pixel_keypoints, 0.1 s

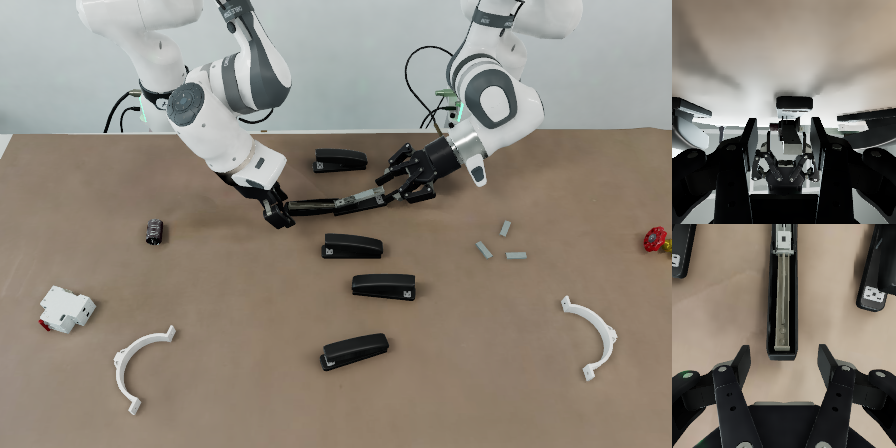R -102 -27 1065, 38 44 81, 27 79 -55, 66. L 103 -73 1110, -84 47 27, 27 80 -54, 45. Camera 891, 2 -58 -81

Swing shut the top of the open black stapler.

R421435500446455502455507498 L595417504550476507542444504
